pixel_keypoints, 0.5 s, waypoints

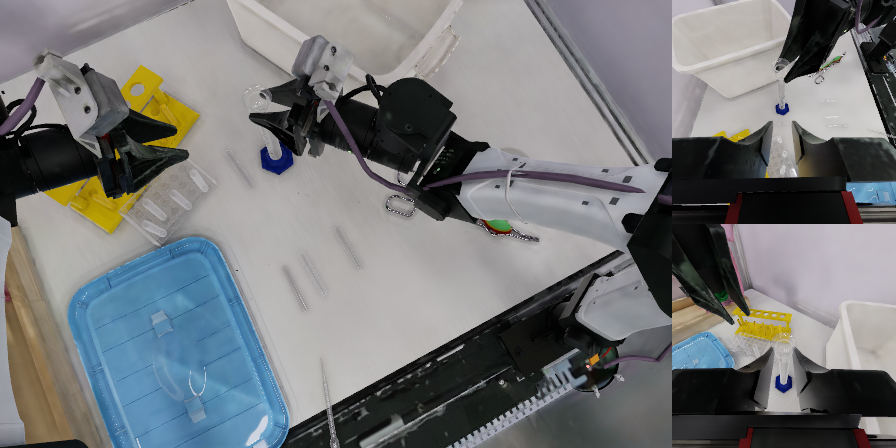R -88 -145 600, -93 -36 8, 37 -91 18, 28. L -194 -97 576, 82 -36 44, 48 86 -19, 33. Camera 757, 1 -21 -98

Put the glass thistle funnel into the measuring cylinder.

R518378518427339526433319518 L228425500346407499326347500
